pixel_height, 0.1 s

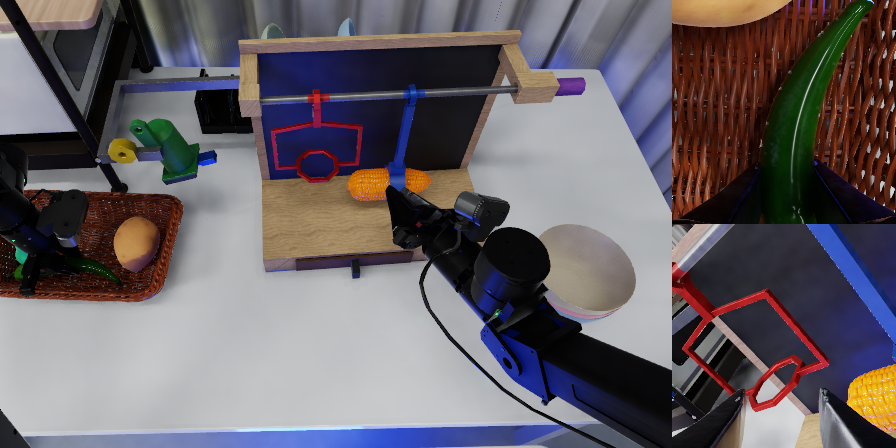R 96 480 361, -54 4 84, 66 65 39, 33. L -405 665 352, 14 99 1, 5 0 -100, 23. Camera 699, 2 84 55, 100 -3 0

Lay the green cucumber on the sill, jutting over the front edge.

R395203219492488515506 L064253066500500500490
